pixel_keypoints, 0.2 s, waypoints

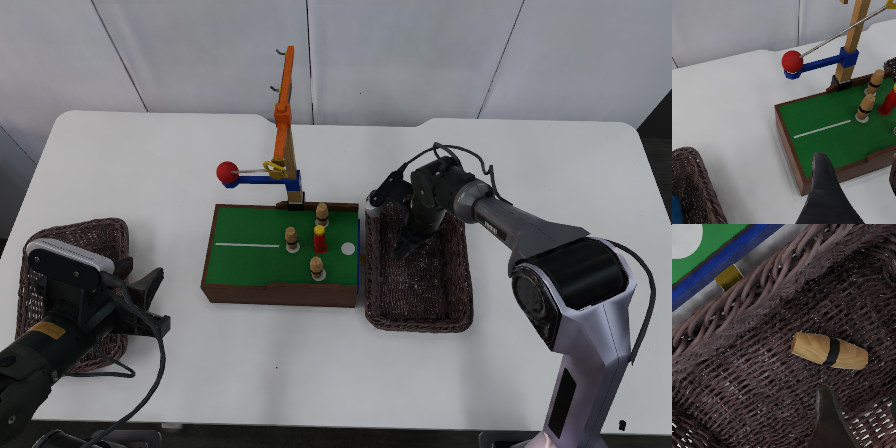R 150 23 885, 1 39 92, 61 -73 30, 37. L -251 62 607, 27 -45 85, 95 29 -14, 37. Camera 884, 1 -48 -88

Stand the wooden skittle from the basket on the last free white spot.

R594471507567528503594505502 L236662500327583500284561501
